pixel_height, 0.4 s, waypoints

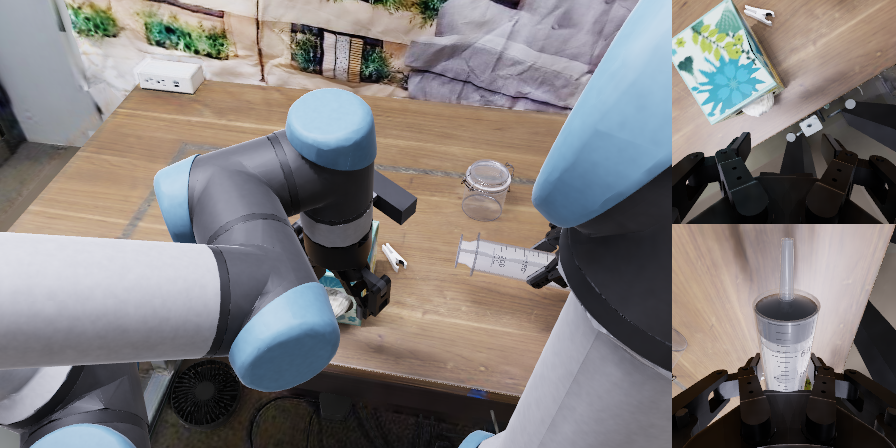R 285 588 510, -48 87 14, -27 0 -96, 46. L 2 551 435, 3 99 16, 72 9 -69, 72. Camera 713, 0 70 71, 100 1 0

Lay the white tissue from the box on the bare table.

R540264126500500500460 L319314090506444486499
